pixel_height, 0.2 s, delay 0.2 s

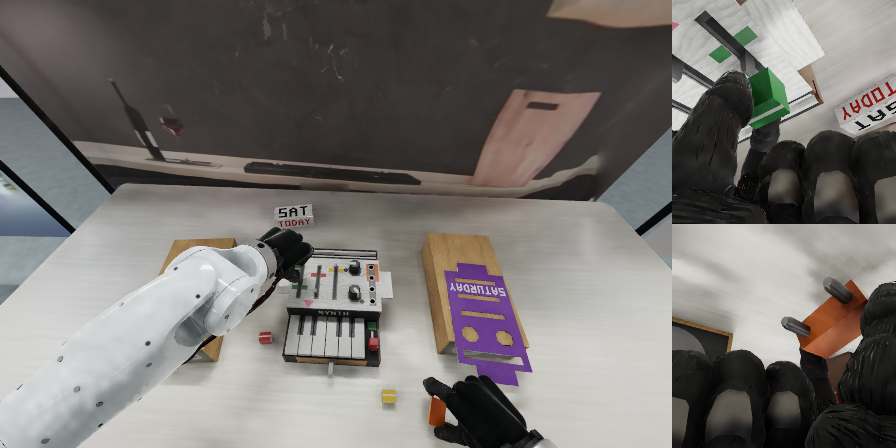R 177 584 86, -54 84 1, -1 0 -100, 44, tips -12 -114 187, -15 -174 186, -4 -125 121, 9 -128 111, 20 -126 100. L -81 490 314, 39 92 -4, 5 2 100, 15, tips 7 127 183, 0 161 181, 1 124 124, 13 124 111, 23 124 101. Camera 613, -1 74 67, 100 1 0

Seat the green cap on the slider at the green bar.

R437413020499499501512t495504501i497496501 L299272123500500500485t500500500
